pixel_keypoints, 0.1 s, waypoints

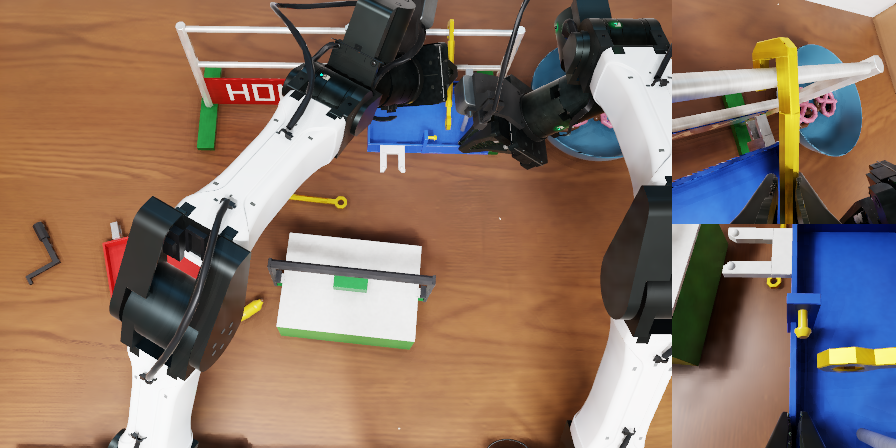R 173 -102 849, -68 28 68, 3 -91 41, 3. L 141 -191 823, 69 -23 68, 71 8 -70, 7. Camera 901, -1 -33 -94

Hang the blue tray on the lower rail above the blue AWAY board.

R714327504632393505632374503 L551284500617273503604275497
